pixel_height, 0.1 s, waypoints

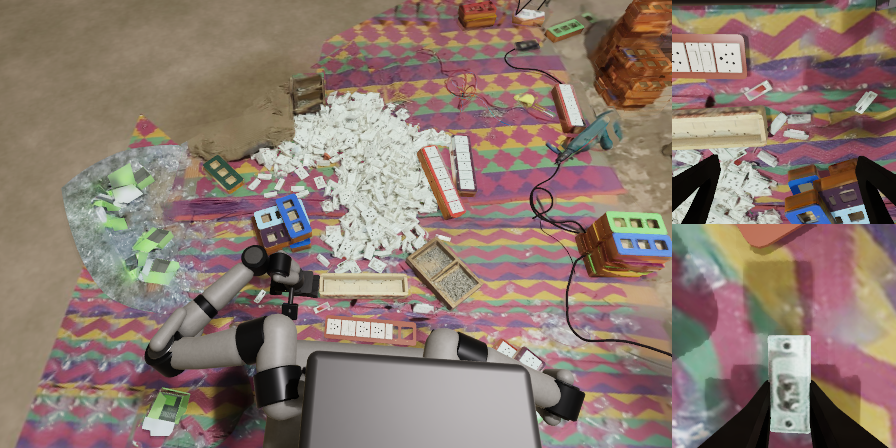R 356 1415 314, -31 93 22, 55 -1 83, 23. L -112 1157 438, 1 100 1, -100 1 8, 89. Camera 1434, 0 86 50, 100 0 0

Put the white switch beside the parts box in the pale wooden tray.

R444352059500501499493
